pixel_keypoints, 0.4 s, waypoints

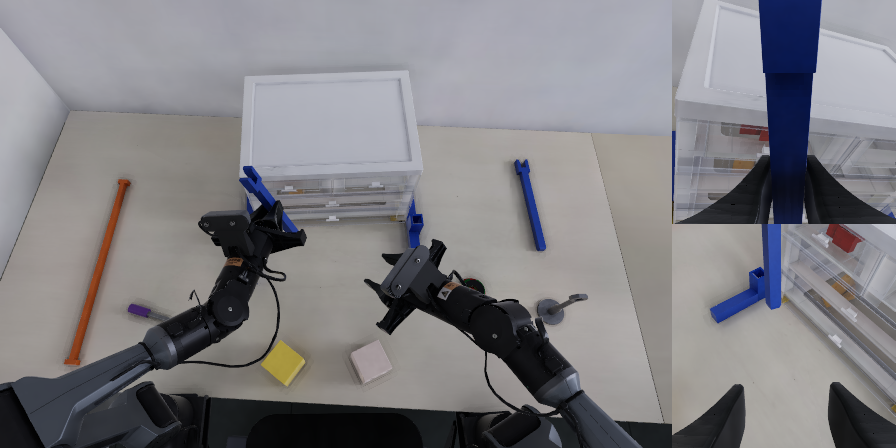R 74 80 716, -62 -22 76, 58 -77 25, 44. L -112 -26 754, 22 -71 67, 94 -2 -33, 16. Camera 937, 0 -41 -91

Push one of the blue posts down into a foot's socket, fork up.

R554596578495570565521526558 L391534581402458578392459562
